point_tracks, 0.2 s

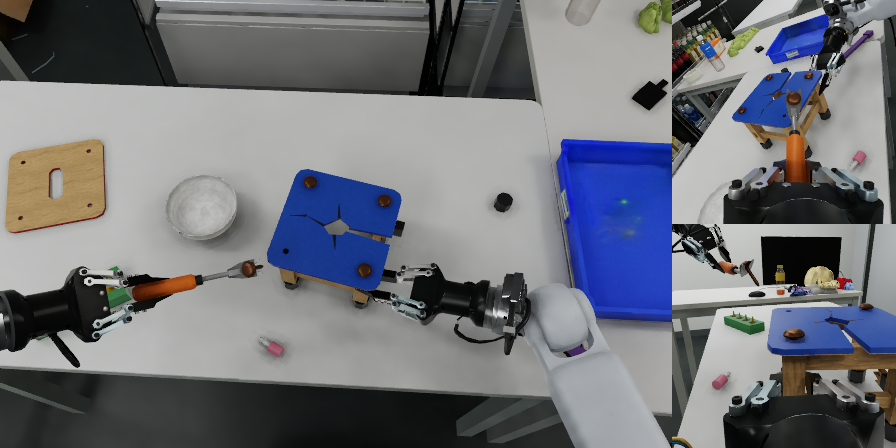R 44 92 861, -93 -13 33, 27 -86 44, 24. L -233 86 741, 71 -12 69, 22 97 -6, 21. Camera 896, 0 -45 -89
0: (440.0, 295.9, 0.821)
1: (360.3, 295.6, 0.852)
2: (367.4, 270.2, 0.871)
10: (70.4, 307.9, 0.658)
11: (166.5, 302.8, 0.739)
12: (160.5, 273.2, 0.742)

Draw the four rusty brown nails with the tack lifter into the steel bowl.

0: (440.0, 295.9, 0.821)
1: (362.3, 288.5, 0.857)
2: (365.5, 277.0, 0.866)
10: (53.2, 314.7, 0.650)
11: (149.2, 298.6, 0.735)
12: (146.9, 284.0, 0.733)
